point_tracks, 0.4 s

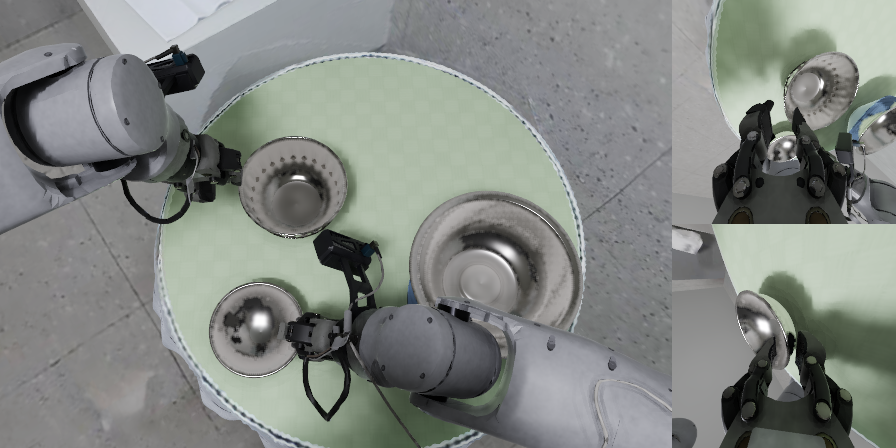R -56 141 674, -63 7 77, 75 27 60, 27. L -138 -58 651, 23 12 97, 97 -14 -21, 23. Camera 715, 0 -34 -94
0: (354.1, 342.5, 0.582)
1: (277.7, 330.3, 0.660)
2: (306.9, 335.8, 0.688)
10: (174.7, 153.8, 0.535)
11: (241.7, 174.8, 0.646)
12: (209.8, 180.3, 0.655)

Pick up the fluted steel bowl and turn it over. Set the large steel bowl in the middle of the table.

0: (386.3, 345.4, 0.543)
1: (300.8, 332.0, 0.621)
2: (331.3, 337.7, 0.649)
10: (174.6, 153.9, 0.534)
11: (241.3, 174.9, 0.646)
12: (210.3, 180.3, 0.655)
